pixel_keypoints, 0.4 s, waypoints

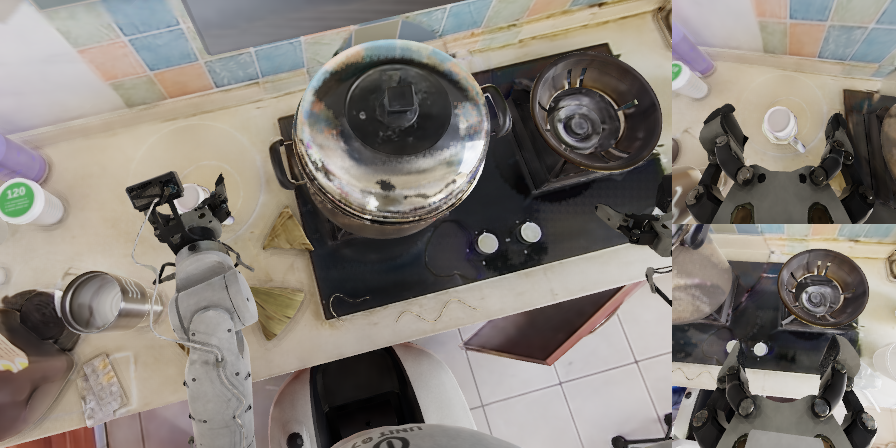R 465 -44 683, -27 -62 74, 95 -32 7, 104. L -254 -55 729, -37 -70 61, 91 -39 11, 111. Camera 863, 0 -23 -97

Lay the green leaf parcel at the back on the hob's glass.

R853533500754478500825441500 L383566530431489542352487544
